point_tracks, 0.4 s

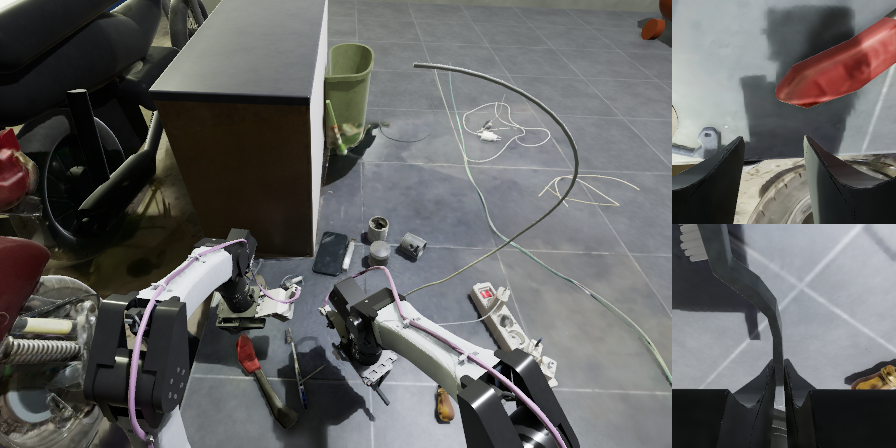R 76 326 723, -4 67 75, 81 -42 42, 5. L -226 228 810, 11 70 71, -4 71 -70, 42. Camera 821, 3 -68 -74
0: (380.6, 360.3, 0.634)
1: (368.0, 386.0, 0.718)
2: (377.4, 378.6, 0.729)
10: (220.5, 293.7, 0.725)
11: (234.9, 335.3, 0.789)
12: (241.2, 310.9, 0.832)

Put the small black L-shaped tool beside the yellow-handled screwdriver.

0: (401.2, 366.0, 0.637)
1: (387.1, 389.2, 0.724)
2: (396.2, 386.8, 0.728)
10: (231.2, 310.9, 0.703)
11: (231.7, 351.9, 0.767)
12: (249.7, 326.0, 0.811)
